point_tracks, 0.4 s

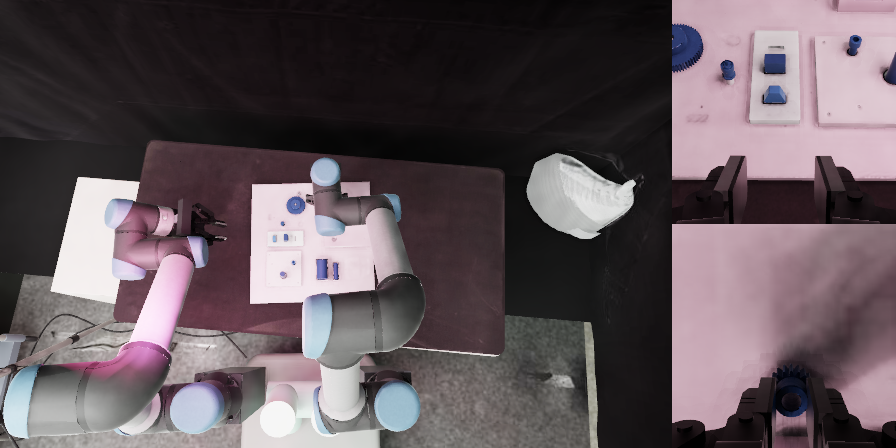R -28 -60 1471, 0 26 97, 100 -4 1, 13. L -331 21 1324, 70 17 69, 3 96 -26, 30. Camera 1445, 1 -26 -97
0: (326.6, 192.6, 1.355)
1: (321.9, 205.2, 1.471)
2: (332.4, 204.8, 1.472)
10: (180.3, 224.3, 1.241)
11: (219.4, 239.8, 1.317)
12: (220.0, 222.8, 1.331)

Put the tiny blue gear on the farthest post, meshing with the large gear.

0: (323.3, 188.0, 1.333)
1: (320.9, 201.0, 1.449)
2: (327.4, 200.9, 1.449)
10: (180.3, 224.3, 1.241)
11: (219.4, 239.9, 1.318)
12: (220.0, 222.8, 1.331)
